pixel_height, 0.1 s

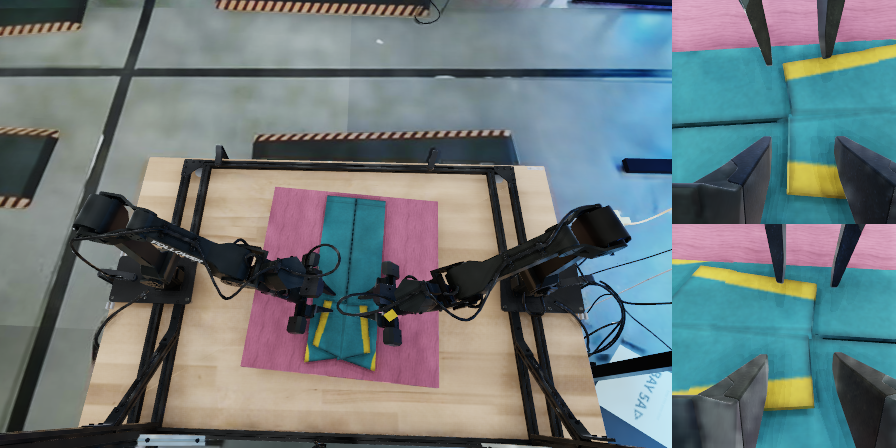R 67 895 215, -77 63 3, 3 -1 100, 33. L -11 895 227, 76 64 -12, -17 2 -99, 33. Camera 1034, 0 90 43, 100 0 0

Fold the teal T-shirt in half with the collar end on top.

R365308146500506502501 L327303145500494498501
